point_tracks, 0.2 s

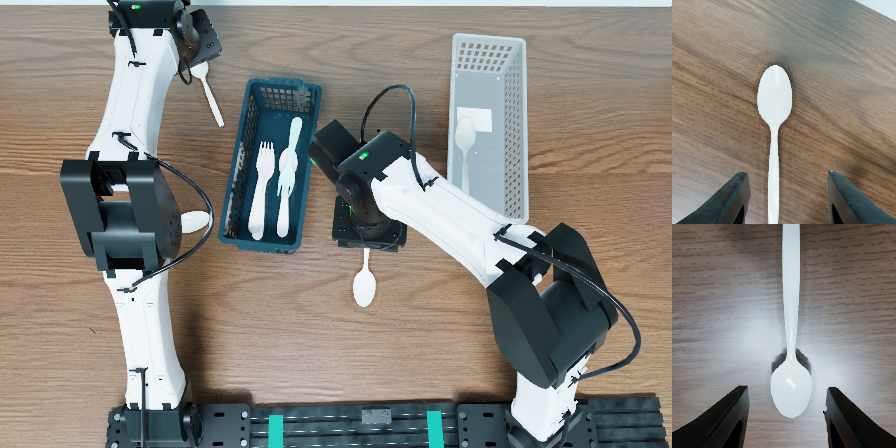R 48 26 865, 1 37 93, 99 9 -4, 38. L -235 -281 920, -8 -17 98, 91 -41 1, 39. Camera 909, 0 -33 -95
0: (371.7, 210.2, 0.753)
1: (348.7, 239.5, 0.866)
2: (386.4, 243.0, 0.863)
10: (176.9, 39.8, 0.802)
11: (207.7, 43.2, 0.920)
12: (174.6, 57.8, 0.920)

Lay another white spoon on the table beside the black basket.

0: (369.9, 211.6, 0.746)
1: (347.3, 238.5, 0.860)
2: (386.0, 242.0, 0.858)
10: (179.9, 53.1, 0.833)
11: (210.4, 60.4, 0.953)
12: (178.2, 74.1, 0.952)
